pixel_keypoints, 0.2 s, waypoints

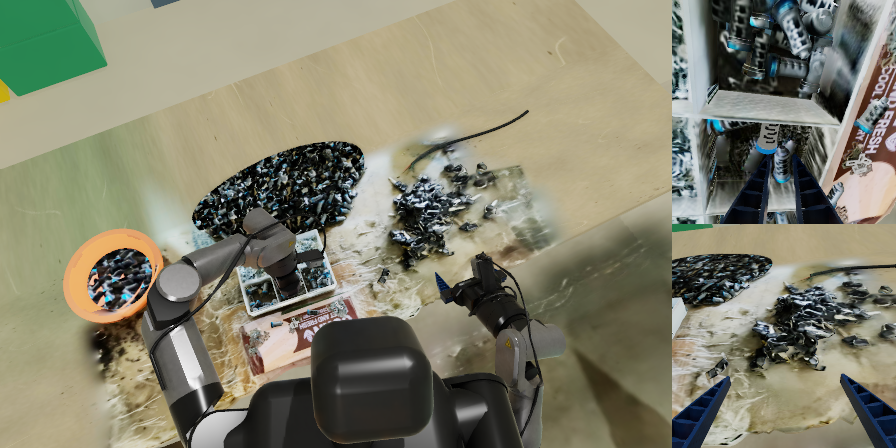R 304 116 1122, -30 -45 84, 94 -31 17, 101. L -136 188 1232, 7 58 81, 50 69 -53, 18. Camera 1215, -2 -41 -91

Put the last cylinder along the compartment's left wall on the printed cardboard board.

L444569502453606506449597498
